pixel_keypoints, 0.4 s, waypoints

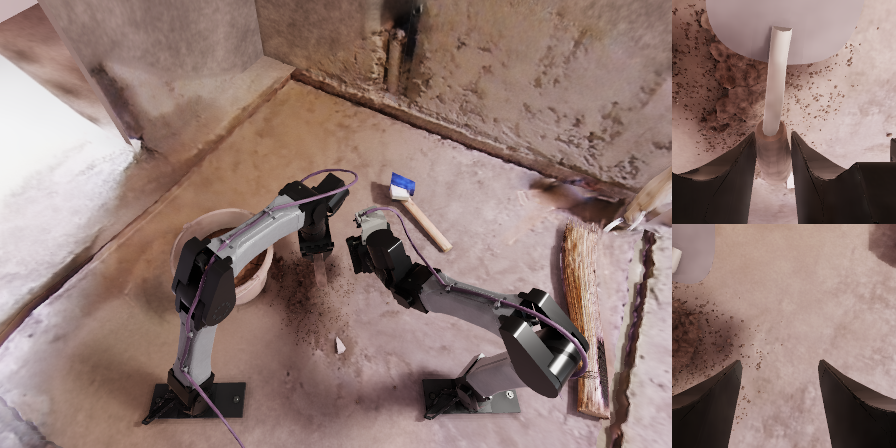R 69 60 968, -34 -43 84, 92 -36 18, 57. L -46 81 970, 2 36 93, 99 -14 4, 25. Camera 965, -1 -56 -83

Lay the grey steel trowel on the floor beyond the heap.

R535604466503559466536545462 L479523493486544495478545495
